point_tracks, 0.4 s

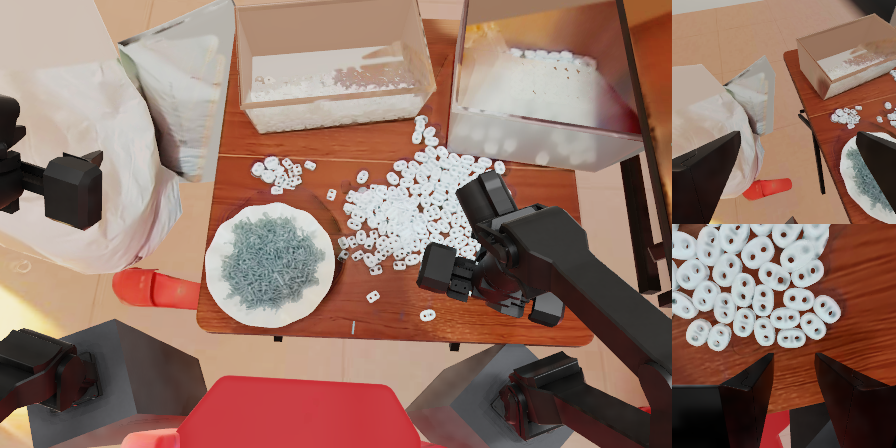R 202 105 762, 0 36 93, 95 28 -11, 30. L -293 -81 556, 21 -45 87, 95 30 -8, 86. Camera 774, 1 -35 -94
0: (501.7, 274.4, 0.650)
1: (460.3, 291.9, 0.764)
2: (494.5, 302.2, 0.759)
10: (-39.6, 192.1, 0.451)
11: (101.9, 161.6, 0.551)
12: (9.7, 131.9, 0.560)

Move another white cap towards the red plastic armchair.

0: (499.2, 276.1, 0.659)
1: (458.3, 293.1, 0.774)
2: (492.5, 303.5, 0.769)
10: (-39.6, 192.0, 0.451)
11: (101.9, 161.6, 0.551)
12: (9.7, 131.9, 0.560)
